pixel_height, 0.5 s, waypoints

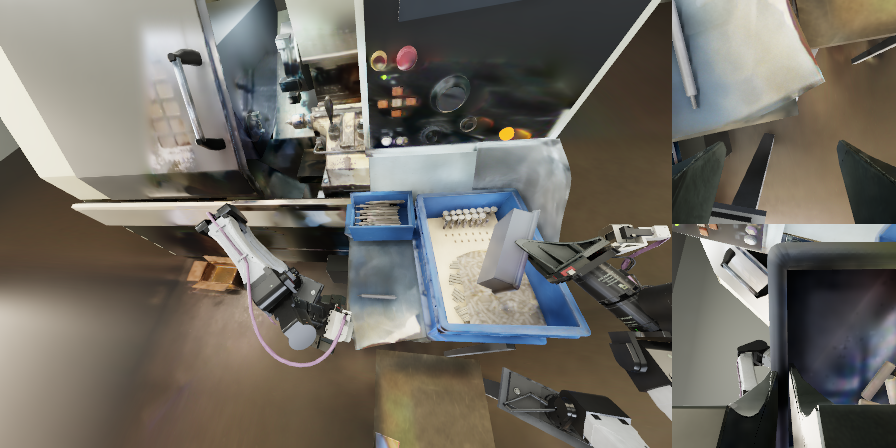R 289 482 191, -47 -2 88, 15 98 10, 7. L -147 672 65, 61 77 -16, -27 1 -96, 82. Camera 805, -19 84 50, 98 22 0

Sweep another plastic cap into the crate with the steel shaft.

R545248327512513545493 L337325133500501500501
